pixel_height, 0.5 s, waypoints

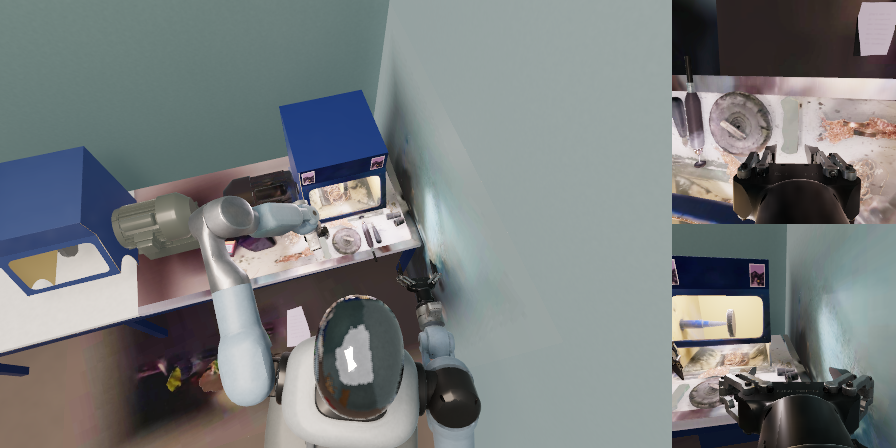R 274 1167 448, -8 24 97, 100 -2 8, 104. L -53 1307 584, 17 97 19, -94 21 -26, 41. Camera 1357, 0 89 45, 100 0 0

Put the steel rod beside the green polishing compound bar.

L338239054491437494483
